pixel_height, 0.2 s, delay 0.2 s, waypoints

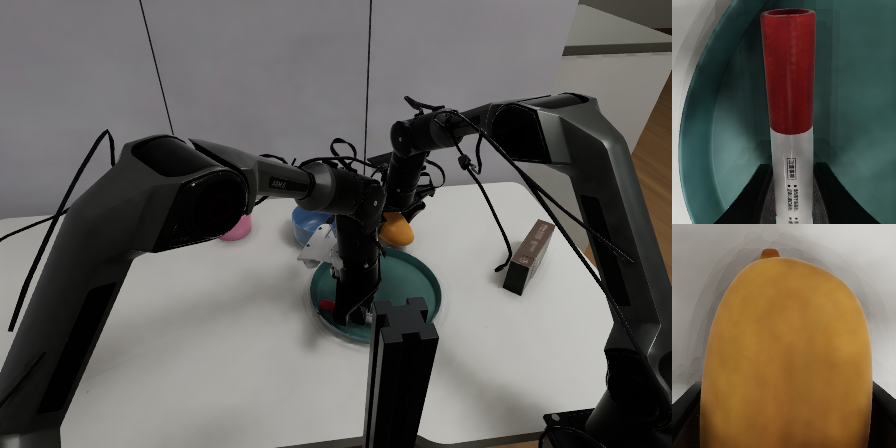R 109 535 697, -9 98 19, 90 -1 44, 61. L 38 538 468, 6 100 -3, 38 0 92, 15. Camera 563, 0 61 79, 100 0 0

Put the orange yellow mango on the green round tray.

R391218045500500500459 L360317017500500500485
